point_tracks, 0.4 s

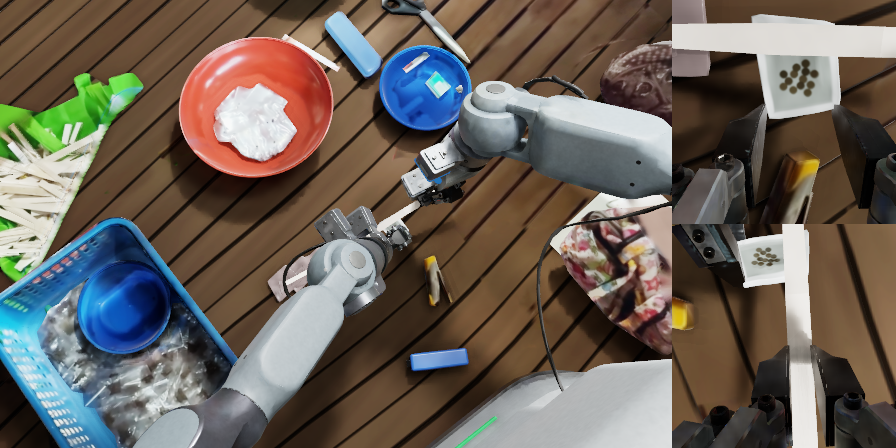R 155 -42 1174, -22 35 91, -48 -85 21, 12. L 118 27 1192, 38 -15 92, 73 -56 -39, 35. Camera 1224, 0 -24 -97
0: (445.9, 173.2, 1.065)
1: (425.9, 208.6, 1.171)
2: (416.8, 193.6, 1.178)
10: (379.5, 250.8, 1.082)
11: (411.4, 230.5, 1.181)
12: (388.5, 246.9, 1.202)

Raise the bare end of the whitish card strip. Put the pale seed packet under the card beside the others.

0: (445.9, 173.2, 1.065)
1: (424.8, 206.9, 1.172)
2: (417.8, 195.3, 1.177)
10: (377.8, 247.4, 1.083)
11: (408.4, 228.2, 1.183)
12: (388.4, 242.7, 1.202)
